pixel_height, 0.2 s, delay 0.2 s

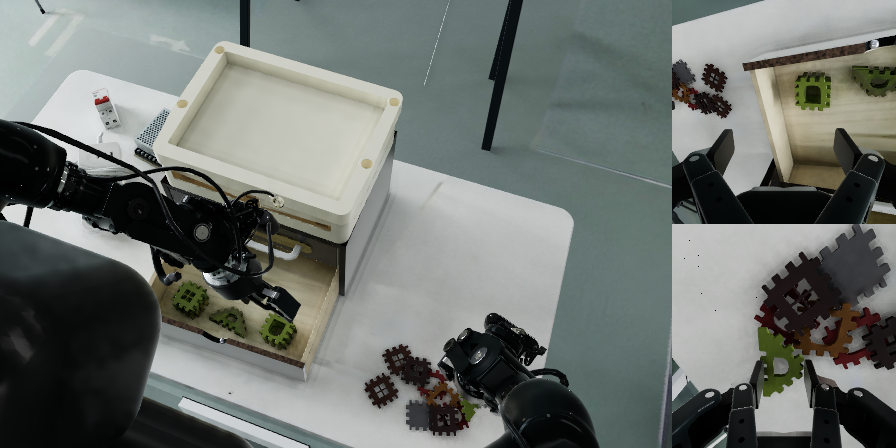R 238 1087 292, 11 99 8, -76 4 65, 40. L -105 939 390, 31 95 -2, -83 28 49, 87. Camera 1115, 0 86 50, 100 0 0

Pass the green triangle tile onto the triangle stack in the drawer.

R435370095514515530489 L265300228492509470501
